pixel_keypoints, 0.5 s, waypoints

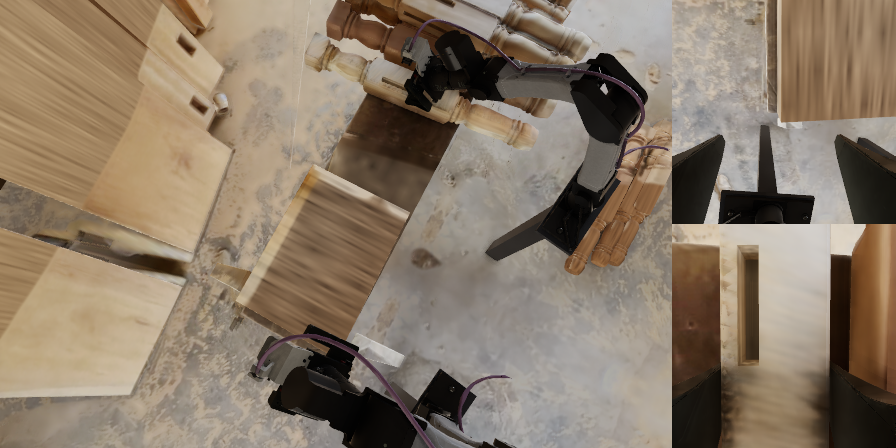R 188 -328 1289, -67 -14 73, 41 -89 20, 66. L -40 241 910, -49 -20 85, 48 -87 7, 87. Camera 1239, 0 -21 -98

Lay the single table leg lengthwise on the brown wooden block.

R619292492574307496581284489 L512758500493666500461752500
